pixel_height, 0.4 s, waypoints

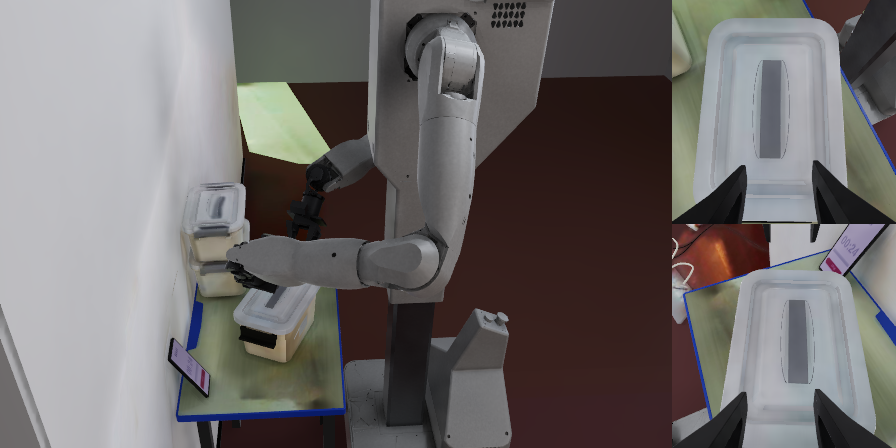R -104 1123 1526, -28 62 -73, -94 -1 35, 42. L -169 1122 1375, 20 79 58, 94 1 -35, 41. Base. Camera 1351, 0 56 83, 100 0 0

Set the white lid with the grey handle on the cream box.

R298248228500500500501 L270283228500500500502 B500500500
